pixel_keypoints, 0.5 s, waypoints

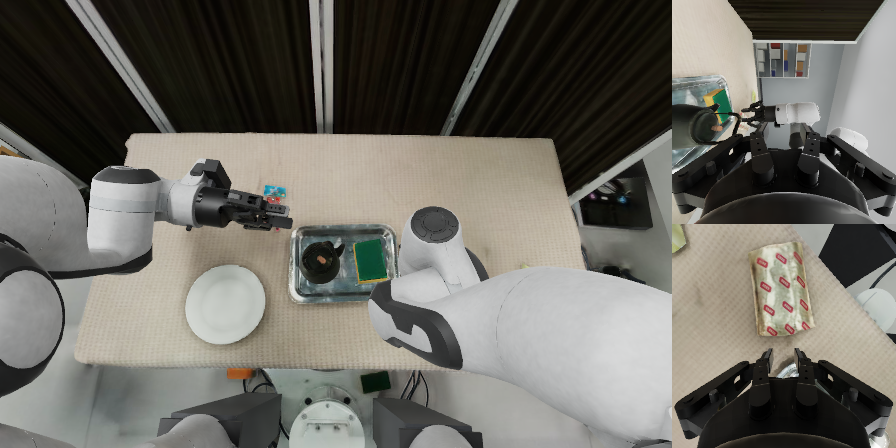R 176 149 828, 10 46 88, -71 66 -26, 34. L -102 -13 693, 99 14 -5, 0 -37 -93, 50. Camera 876, 0 -37 -93

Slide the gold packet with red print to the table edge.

R581578494584588498568619494 L386477500444478496449501504
